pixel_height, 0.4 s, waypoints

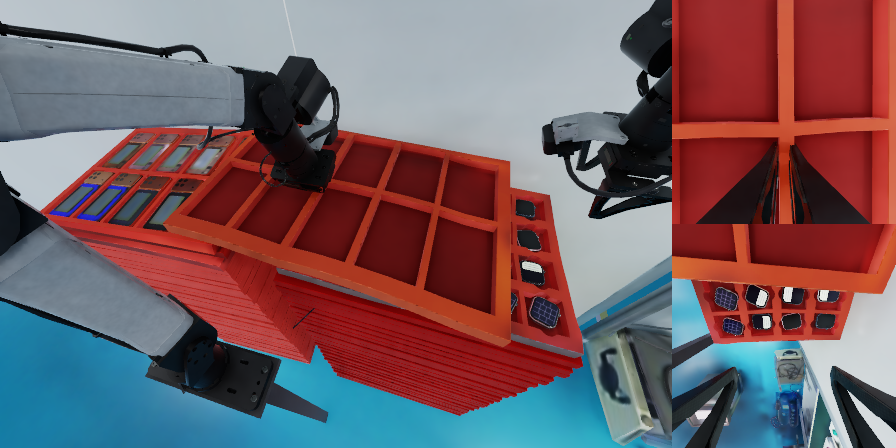R 343 336 301, -8 100 5, 30 -2 95, 98. L -86 367 394, 12 93 35, 94 1 -35, 14. Camera 465, -11 77 62, 99 14 0

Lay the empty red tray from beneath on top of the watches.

R596192125495500501501 L350188091504495499486
